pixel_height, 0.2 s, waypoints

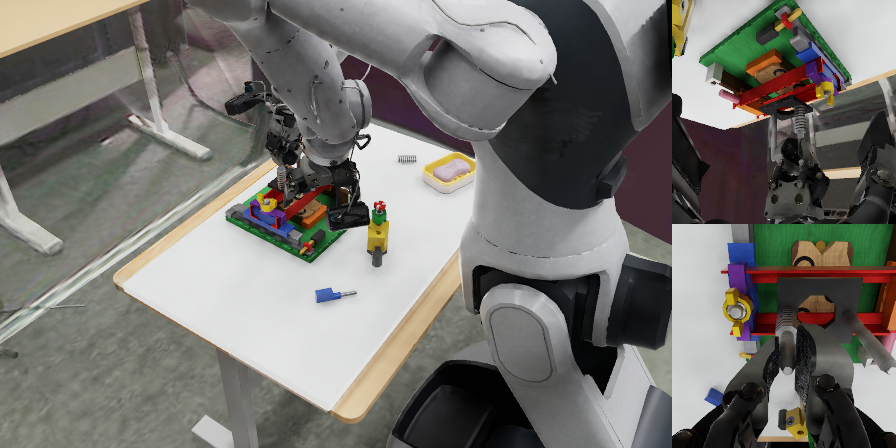R -111 713 1061, -21 97 15, 57 0 82, 10. L -30 680 894, -10 93 35, -96 1 -29, 108. Camera 883, 0 64 77, 100 0 0

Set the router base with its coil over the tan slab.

R280161168500500500490 L319198203500500500501
